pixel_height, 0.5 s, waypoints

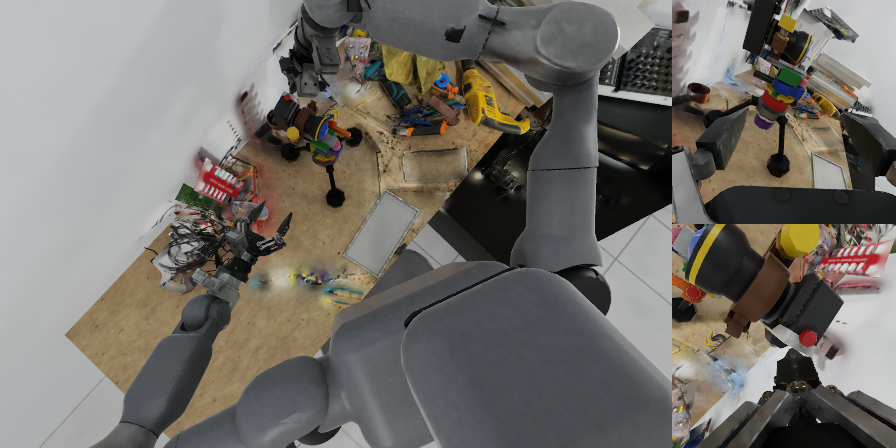R -104 783 406, -33 94 -8, -91 -34 -24, 0. L -142 845 139, 50 13 86, 81 -44 -40, 87. Camera 1094, 0 99 12, 100 0 0

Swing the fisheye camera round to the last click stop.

R288095312500489500500 L278208249500500500501
